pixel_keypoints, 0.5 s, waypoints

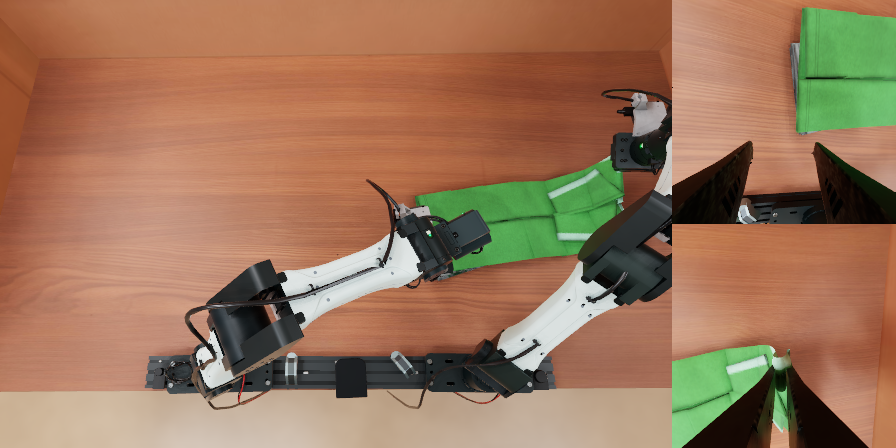R 572 -129 849, 14 3 99, 99 4 -14, 12. L 158 66 808, 15 10 98, 98 -17 -14, 57. Camera 890, -1 -32 -95

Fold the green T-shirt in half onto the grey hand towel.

R811358376782374388795373384 L534576385581562378526571412
